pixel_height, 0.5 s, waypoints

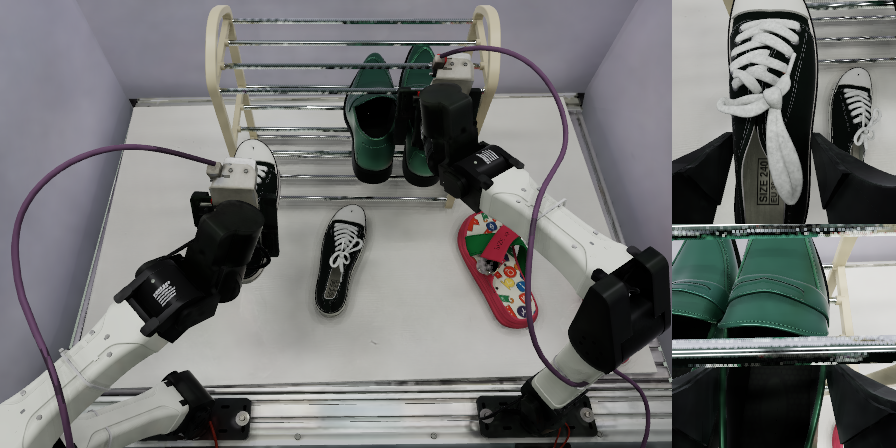R 159 673 607, 2 34 94, 100 1 -2, 81. L -148 675 399, 2 42 91, 100 1 -3, 61. Camera 952, -1 87 50, 100 1 0

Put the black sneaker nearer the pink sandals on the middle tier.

R428118280500499500459 L247221275499500501459
